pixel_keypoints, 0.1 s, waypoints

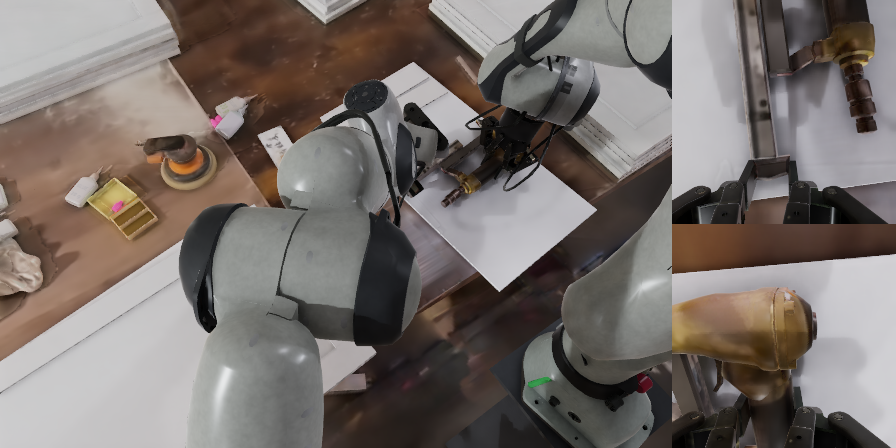R 334 -120 1138, -17 58 80, 57 72 -40, 37. L 147 -83 1127, 30 33 90, 51 74 -44, 30. Camera 962, 0 -50 -87

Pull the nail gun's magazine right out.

R691346506663401501670411513 L545415490558458497554448485
